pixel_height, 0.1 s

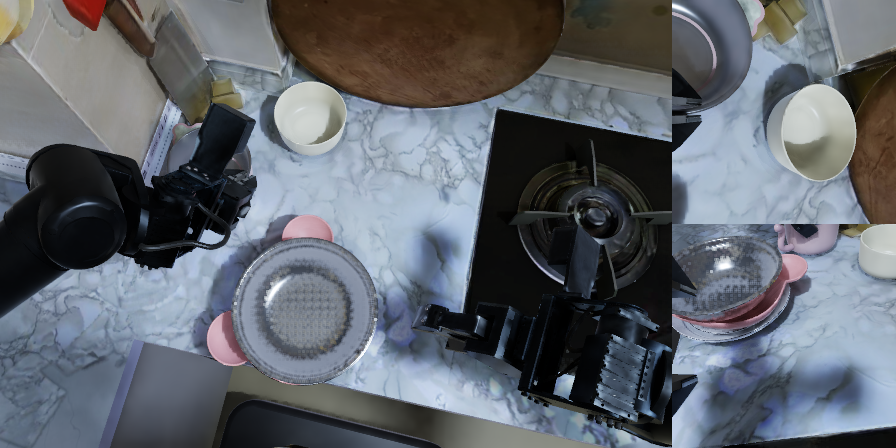R 121 652 83, -59 78 23, 72 63 -29, 59. L -133 715 297, 24 80 55, 86 9 -50, 7. Camera 782, 0 95 31, 100 0 0

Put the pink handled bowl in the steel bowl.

R438330130500500500501 L242183078500500501493
